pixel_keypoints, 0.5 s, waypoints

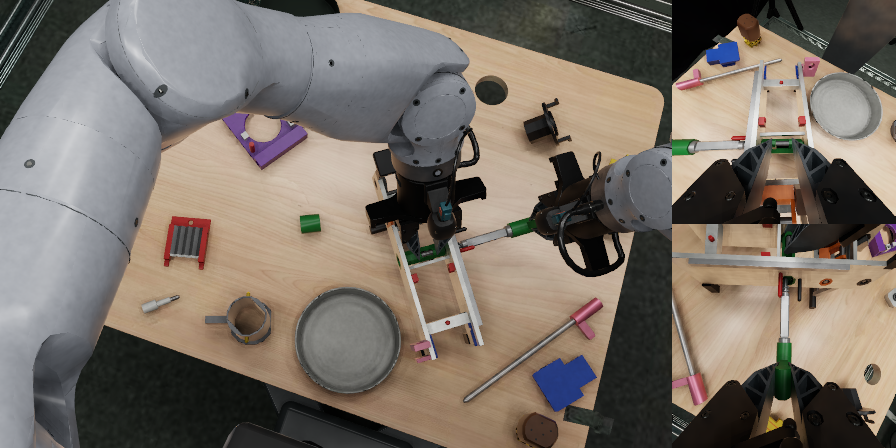R 259 -1 892, -32 15 94, -28 -96 6, 10. L 114 30 882, 12 67 73, -96 26 -8, 22. Camera 937, 0 -29 -96

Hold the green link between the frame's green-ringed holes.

R755477498696511499691489498 L586435500581538501597532499
